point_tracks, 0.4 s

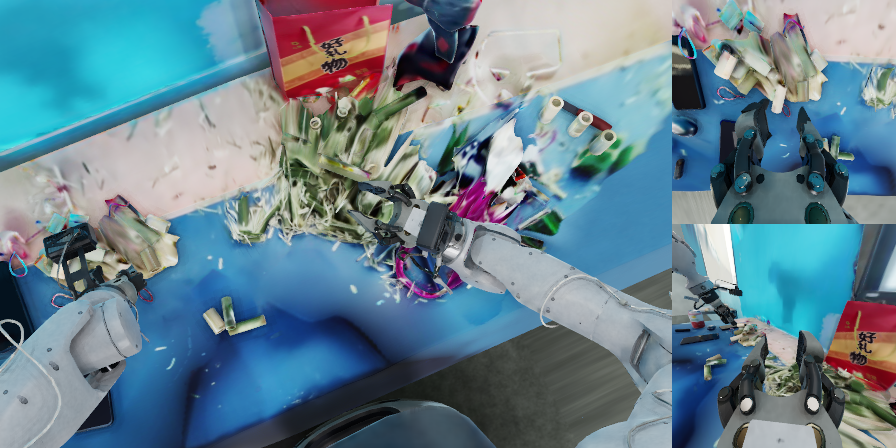R 35 -39 987, -89 -38 -24, 36 -92 13, 41. L -354 87 1044, -20 -24 95, 91 -39 9, 36. Camera 1148, 0 -24 -97
0: (425.5, 228.2, 1.015)
1: (351.4, 216.8, 0.983)
2: (365.7, 180.1, 0.991)
10: (108.8, 303.7, 0.930)
11: (135.0, 270.6, 1.047)
12: (102.6, 284.4, 1.042)

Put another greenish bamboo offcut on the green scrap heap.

0: (396.5, 236.4, 1.009)
1: (320.7, 242.0, 0.973)
2: (327.9, 203.2, 0.975)
10: (109.0, 303.6, 0.930)
11: (135.5, 270.4, 1.047)
12: (102.4, 284.4, 1.042)
